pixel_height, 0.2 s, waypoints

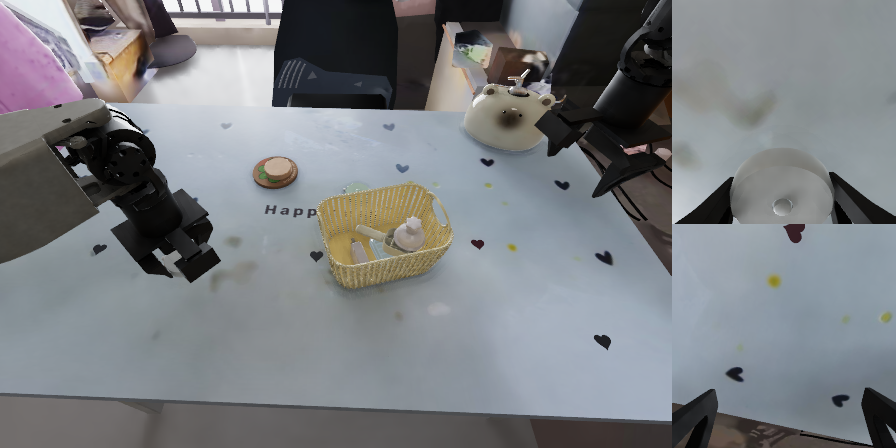R 355 330 369, 0 100 0, -28 0 96, 89. L -229 424 273, 0 100 -1, -68 -1 -73, 55. Base. Head 0 51. Camera 492, 0 78 63, 100 0 0

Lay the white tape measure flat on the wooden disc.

R577169162501501501500 L207226075501502499480
